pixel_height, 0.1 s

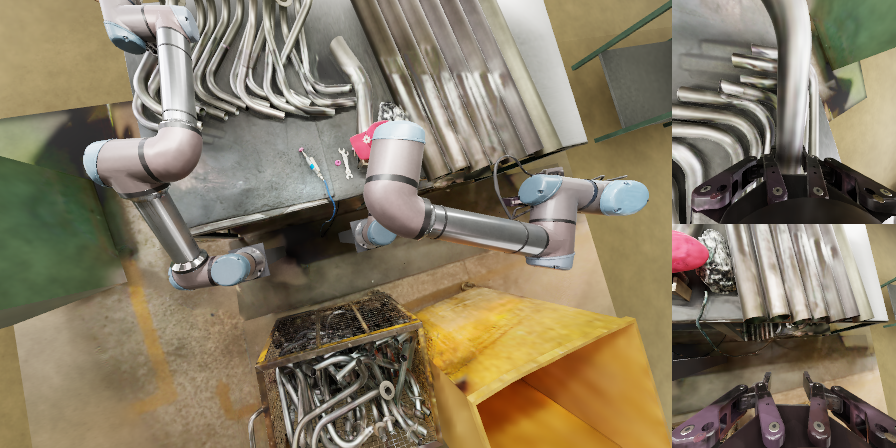R 724 641 146, 22 96 19, 96 -25 14, 52. L -620 791 736, -30 94 18, -92 -33 21, 39. Camera 992, 11 99 8, 99 -11 0

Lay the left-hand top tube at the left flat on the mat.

R513200350500500500501 L190062186492539490461
